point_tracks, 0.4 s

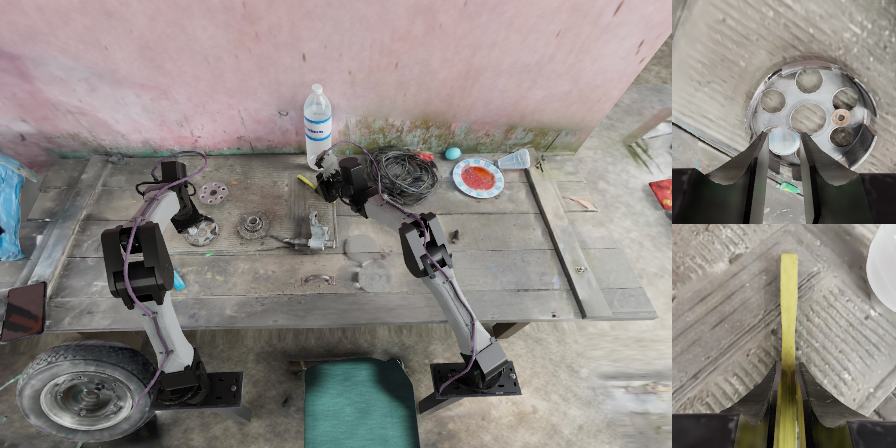R -58 -116 1214, -72 -27 64, 63 -64 44, 10. L -430 10 1090, -28 19 94, 81 -48 34, 22. Camera 977, 1 -54 -84
0: (345.2, 197.0, 1.137)
1: (315.5, 191.5, 1.207)
2: (321.4, 186.1, 1.220)
10: (186.6, 218.9, 0.977)
11: (197.3, 223.9, 1.097)
12: (184.0, 230.7, 1.083)

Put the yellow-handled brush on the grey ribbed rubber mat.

0: (343.2, 197.8, 1.142)
1: (314.7, 190.4, 1.213)
2: (318.7, 186.8, 1.222)
10: (186.0, 217.5, 0.972)
11: (193.3, 223.7, 1.089)
12: (186.9, 227.0, 1.082)
